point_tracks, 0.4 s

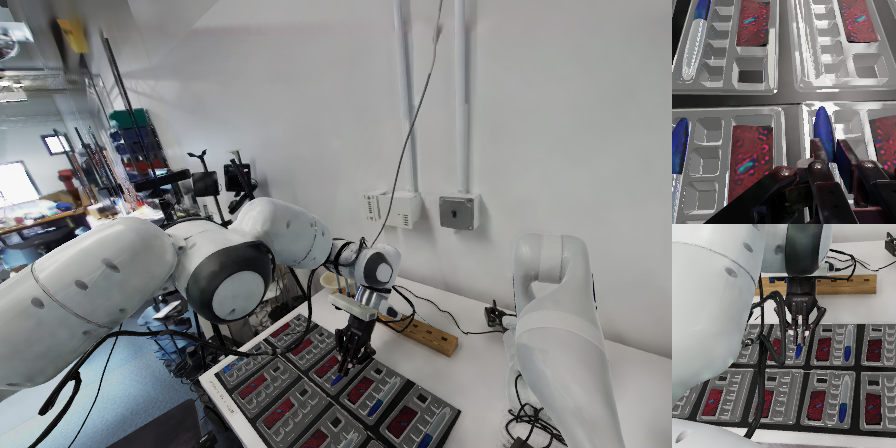R 19 384 720, -39 90 -18, -68 -16 71, 14. Camera 644, -16 -93 -34
0: (360.2, 325.8, 0.741)
1: (347.8, 373.6, 0.708)
2: (338.6, 366.6, 0.732)

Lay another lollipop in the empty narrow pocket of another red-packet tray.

0: (360.4, 325.2, 0.740)
1: (346.1, 371.6, 0.712)
2: (340.7, 367.5, 0.726)
